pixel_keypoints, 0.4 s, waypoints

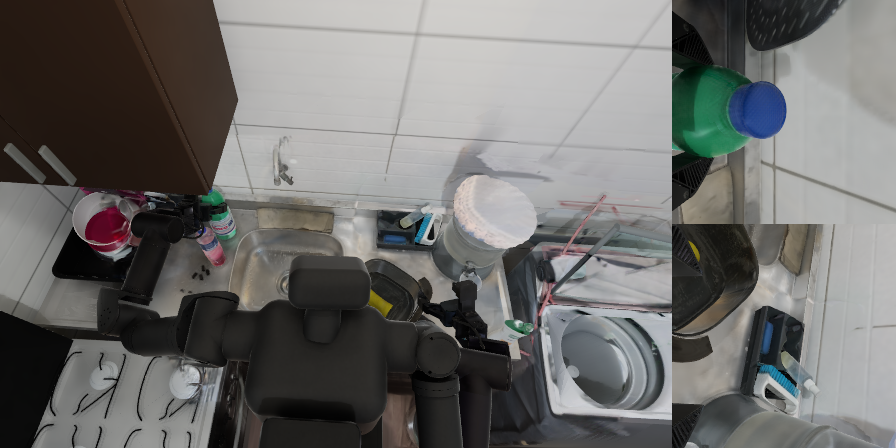R 307 195 1154, -19 -38 91, 98 -15 14, 103. L -446 -71 1350, 4 -23 97, 100 8 -3, 73. Camera 1452, 2 -52 -85

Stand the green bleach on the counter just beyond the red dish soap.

L365479499385470500371469499
